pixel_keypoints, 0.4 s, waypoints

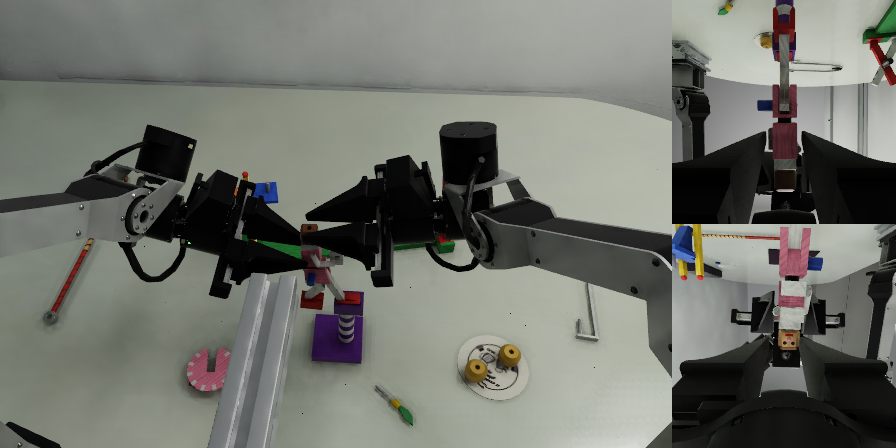R -25 3 614, -97 8 21, -7 76 -64, 29. L -44 34 643, 94 27 20, 7 -74 67, 31. Camera 708, 0 -67 -75

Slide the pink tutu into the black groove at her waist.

R583494500481483500477536494 L366503500466516502461570497
